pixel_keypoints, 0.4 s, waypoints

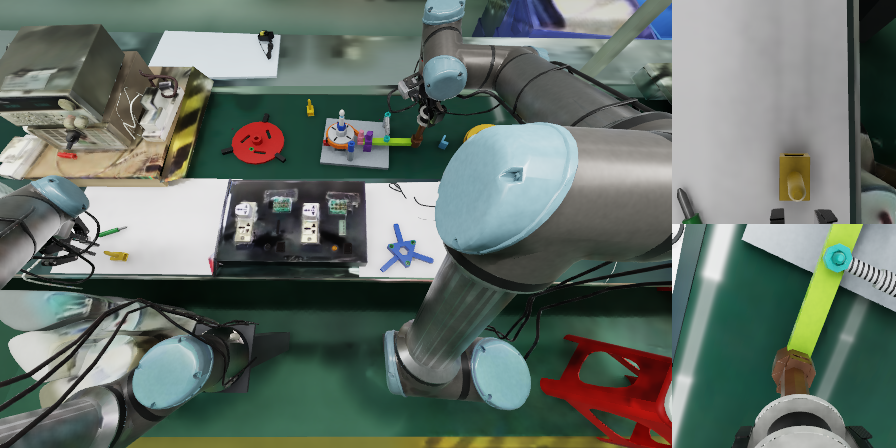R 280 -330 776, 23 29 93, -32 -88 36, 54. L -668 67 684, 0 38 93, -3 93 -38, 20. Camera 753, 0 -38 -93

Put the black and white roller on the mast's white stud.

R594297510592349518587337499 L208514500252549498260524502
